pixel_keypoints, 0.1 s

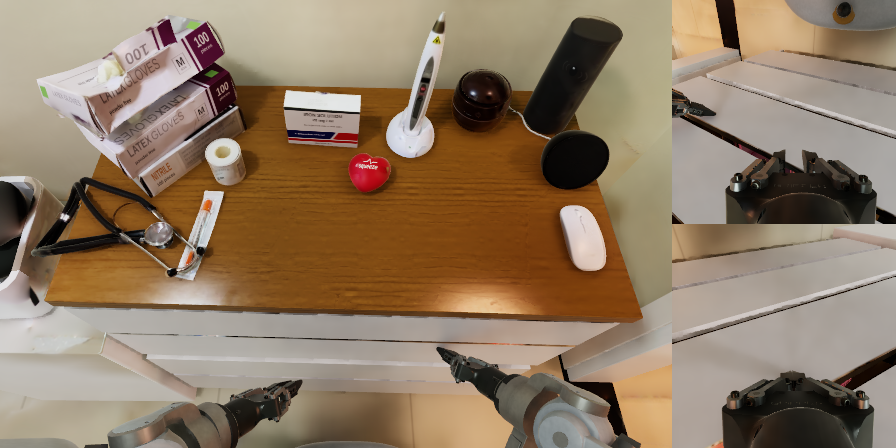R 202 246 850, -41 -13 90, -86 -27 -43, 0. L -72 271 740, 48 -1 88, -85 23 47, 20. Camera 627, 1 -49 -87

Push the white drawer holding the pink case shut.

R649722499609681499601678499 L412780500447740502469738498
